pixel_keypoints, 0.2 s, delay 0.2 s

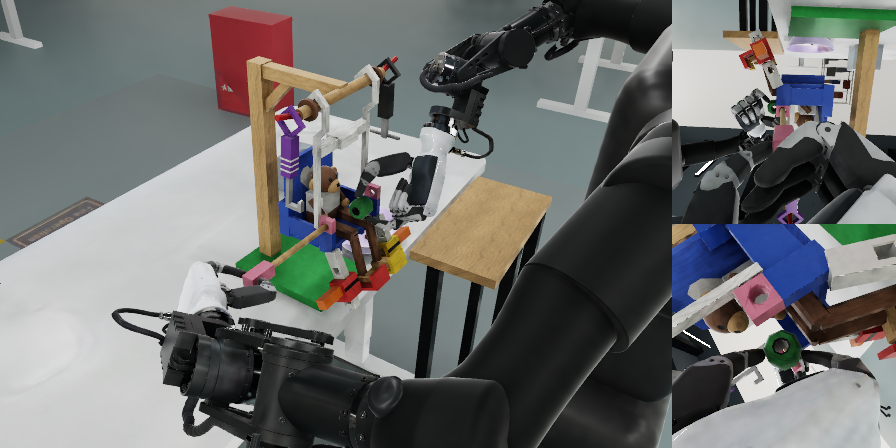R 43 -26 957, -93 36 -10, 35 93 9, 32, tips -3 103 203, -6 158 209, -16 119 142, -33 121 143, -50 129 144. L -107 71 817, 57 -31 76, -82 -30 49, 19, tips 40 112 198, 44 155 201, 41 120 137, 59 123 134, 77 131 132. Camera 686, 1 -84 -55

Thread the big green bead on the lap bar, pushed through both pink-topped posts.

R592435506519466507523484504t500500500i500500500r500500500 L357631510419570503430578515i500499500
